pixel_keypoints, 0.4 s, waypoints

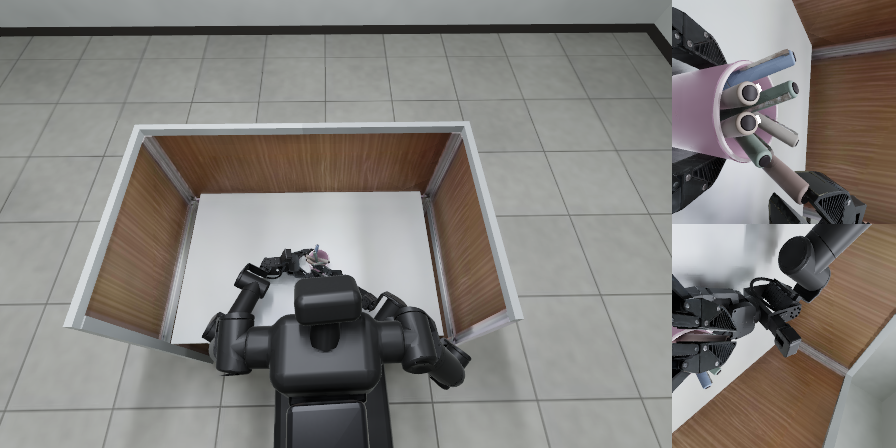R -81 176 1321, -82 -42 39, 42 -90 -8, 13. L -62 171 1447, 93 -2 36, 19 87 -45, 88. Camera 1400, 0 -46 -89

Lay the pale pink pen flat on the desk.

R501593418471573410474566414 L459561500488573502484544498
